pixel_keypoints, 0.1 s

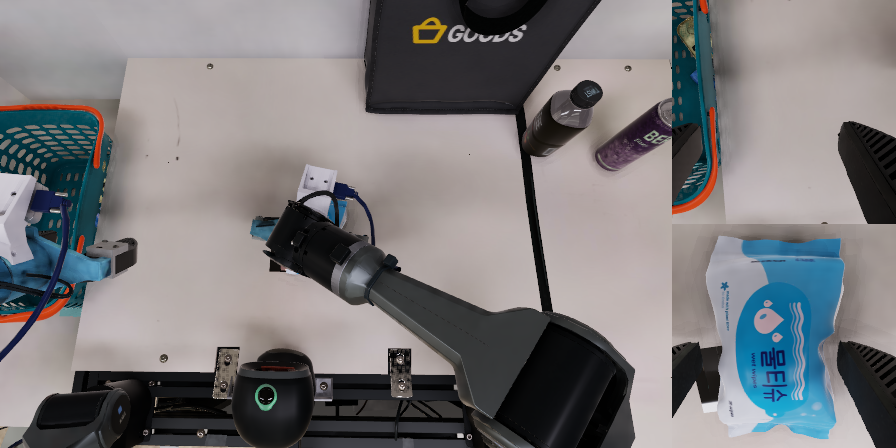R -38 24 661, -1 3 100, 98 19 0, 94. L -333 26 532, 5 -18 98, 99 10 -3, 94. Camera 827, -1 -28 -96

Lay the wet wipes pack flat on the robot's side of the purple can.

R476521522447510518513529517 L177565500297533498212519501
